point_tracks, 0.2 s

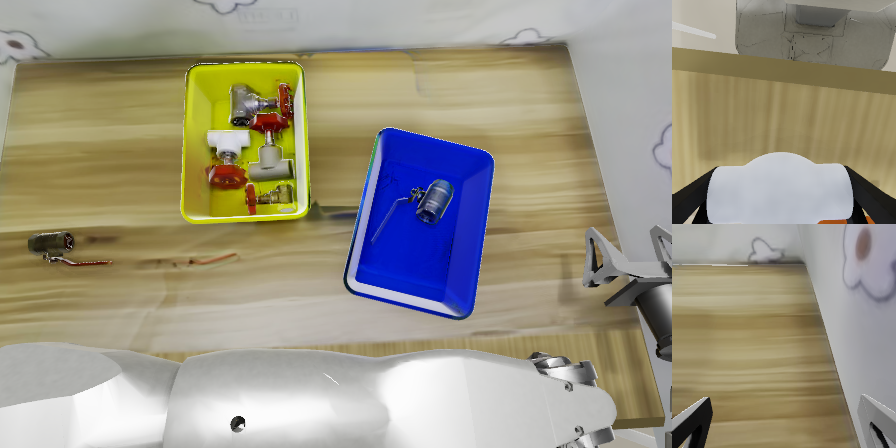R 400 16 532, -4 -80 60, 100 -1 5, 89. L 196 235 527, 0 38 93, -99 12 -5, 73. Camera 605, 5 -25 -97
0: (674.9, 317.6, 0.459)
1: (587.2, 236.4, 0.529)
2: (663.2, 235.1, 0.534)
10: (517.1, 399.0, 0.416)
11: (445.9, 400.1, 0.525)
12: (511.8, 390.5, 0.529)

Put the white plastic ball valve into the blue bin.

10: (519.3, 382.1, 0.383)
11: (460.3, 384.6, 0.493)
12: (498.7, 376.2, 0.496)
